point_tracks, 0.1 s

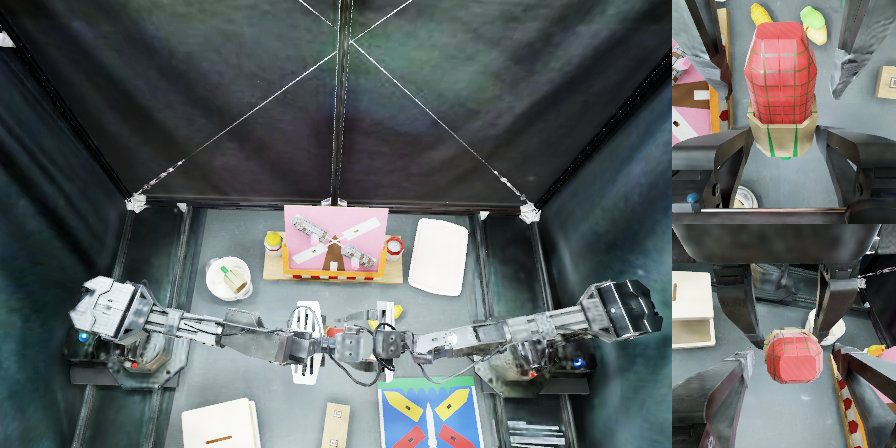R 8 231 933, -95 2 32, 4 -98 18, 61. L -33 236 961, 29 17 94, -4 99 -16, 46. Camera 1244, 3 -43 -90
0: (398.4, 341.3, 0.895)
1: (339.0, 358.6, 0.926)
2: (340.4, 317.6, 0.940)
10: (299.2, 341.2, 0.848)
11: (319.4, 353.5, 0.955)
12: (320.8, 321.0, 0.966)

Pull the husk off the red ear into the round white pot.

0: (398.7, 339.7, 0.897)
1: (339.4, 357.0, 0.929)
2: (341.1, 315.6, 0.944)
10: (298.3, 341.4, 0.842)
11: (320.3, 342.6, 0.952)
12: (320.6, 332.0, 0.956)
